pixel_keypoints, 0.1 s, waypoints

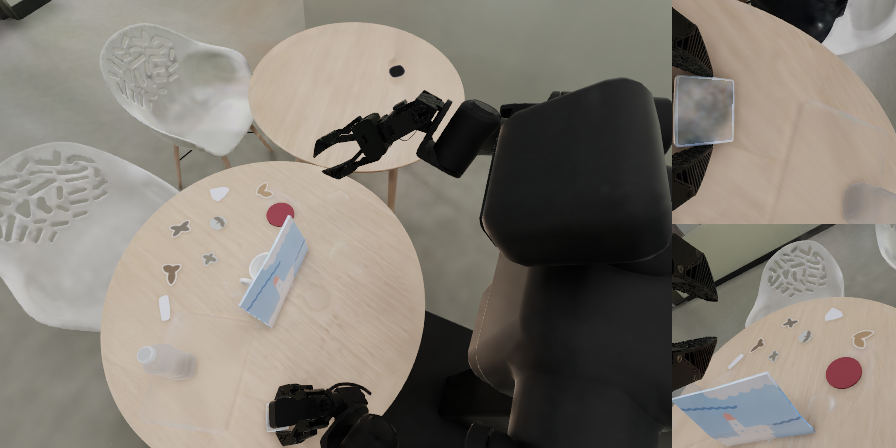R -36 -135 757, -79 30 54, 50 82 28, 35. L -144 471 827, -64 46 62, -14 -86 49, 63. Camera 969, 0 -50 -87

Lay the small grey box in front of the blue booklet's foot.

R528376500477392499491428501 L470769473440754473442804479
